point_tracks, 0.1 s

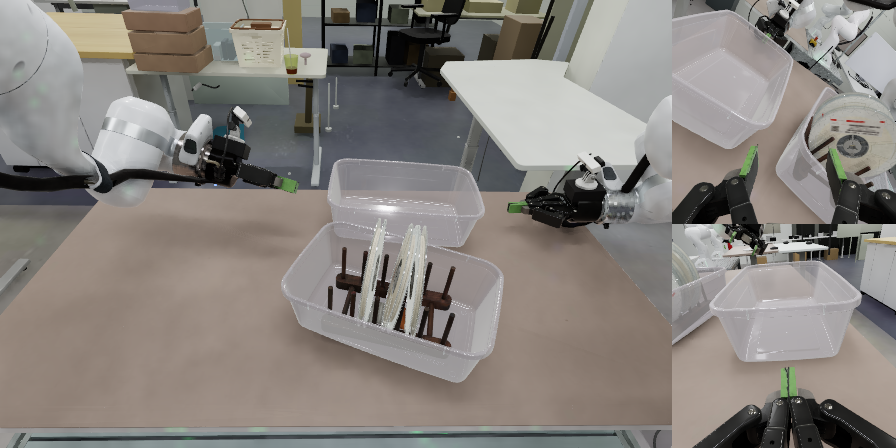R 399 -37 830, -99 3 16, 11 -61 78, 0. L -83 -72 722, 96 28 5, 4 6 -100, 64. Camera 544, 2 -78 -62
0: (572.3, 205.4, 0.810)
1: (515.2, 210.1, 0.822)
2: (512.8, 204.9, 0.837)
10: (233.5, 169.2, 0.716)
11: (291.6, 186.0, 0.680)
12: (294.9, 187.8, 0.764)

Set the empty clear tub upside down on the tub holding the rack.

0: (572.3, 205.3, 0.810)
1: (515.3, 210.1, 0.822)
2: (512.8, 204.8, 0.837)
10: (233.7, 174.6, 0.770)
11: (286.8, 192.9, 0.735)
12: (292.6, 185.4, 0.816)
